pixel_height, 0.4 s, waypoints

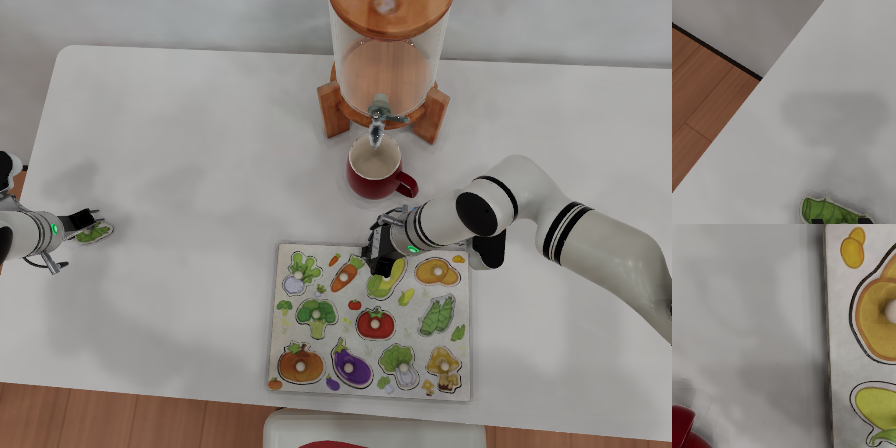R 8 820 194, -39 92 5, -14 0 -99, 0. L -455 801 234, -18 94 30, 87 1 49, 28. Camera 836, -5 96 28, 100 5 0

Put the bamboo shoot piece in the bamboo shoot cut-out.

L084228019500500500488
